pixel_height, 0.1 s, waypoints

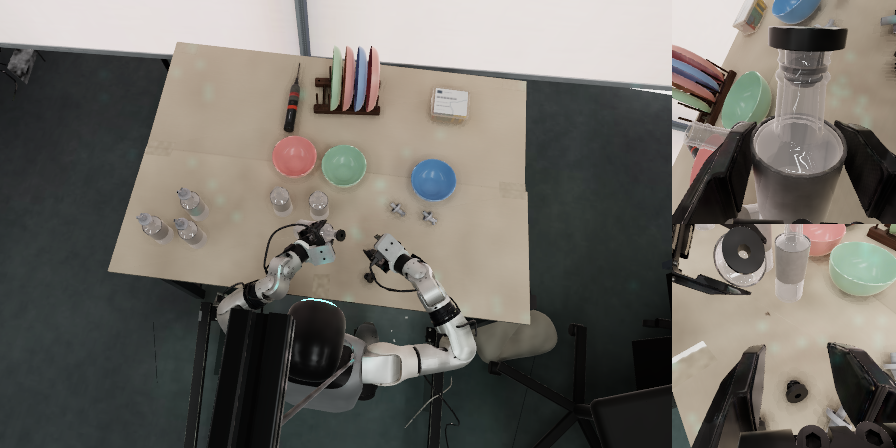R 94 1228 318, -65 51 57, 66 -1 76, 42. L -21 1245 359, 63 44 64, 29 63 -72, 53. Camera 1367, 0 96 29, 100 0 0

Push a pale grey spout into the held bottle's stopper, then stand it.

R379246120505517507501 L327231121518486499489
